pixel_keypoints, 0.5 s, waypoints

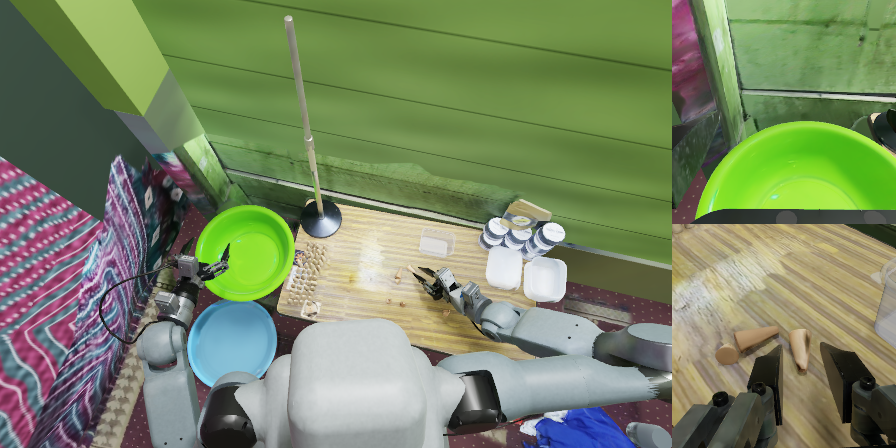R 259 151 1199, -55 -34 76, 73 -63 25, 26. L -341 45 1043, 18 -77 61, 98 15 -10, 101. Camera 1210, -2 -38 -93

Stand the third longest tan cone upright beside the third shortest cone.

R603593529570577526581559528
